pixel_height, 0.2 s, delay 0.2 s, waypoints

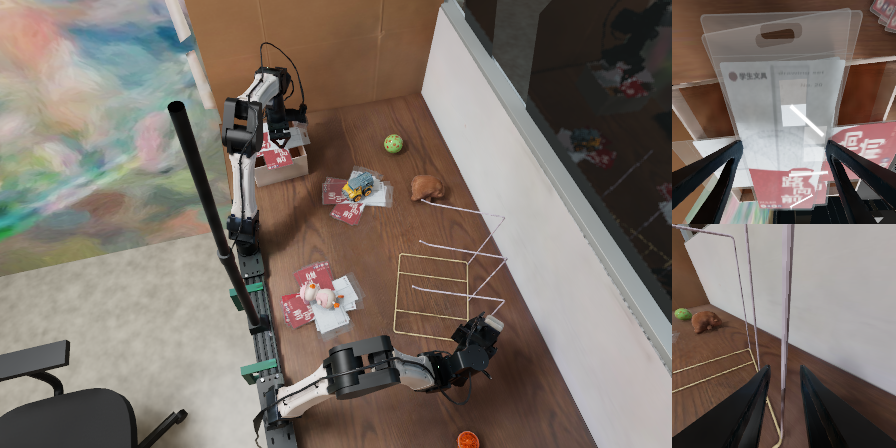R 384 1092 388, 60 16 78, 79 2 -61, 32. L -189 1122 1037, -1 100 -1, 20 -1 -98, 82. Camera 1240, 0 85 52, 100 0 0

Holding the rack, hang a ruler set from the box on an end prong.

R488320149500501500468 L280133134499499500490
